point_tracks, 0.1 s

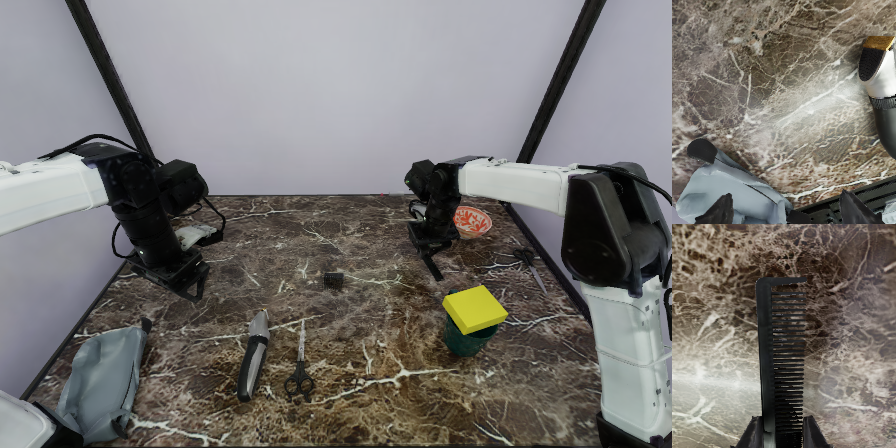R 221 69 726, 2 65 76, 99 -14 10, 22. L -277 118 530, 0 77 64, 89 28 -34, 63. Camera 581, -1 -76 -65
0: (437.7, 219.9, 0.635)
1: (417.6, 253.5, 0.724)
2: (434.0, 250.9, 0.728)
10: (156.0, 240.7, 0.453)
11: (199.2, 298.2, 0.515)
12: (166.0, 281.5, 0.544)

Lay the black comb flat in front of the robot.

0: (434.8, 222.7, 0.589)
1: (415.9, 253.8, 0.685)
2: (424.2, 252.9, 0.687)
10: (155.9, 240.7, 0.453)
11: (199.3, 298.3, 0.515)
12: (165.8, 281.3, 0.544)
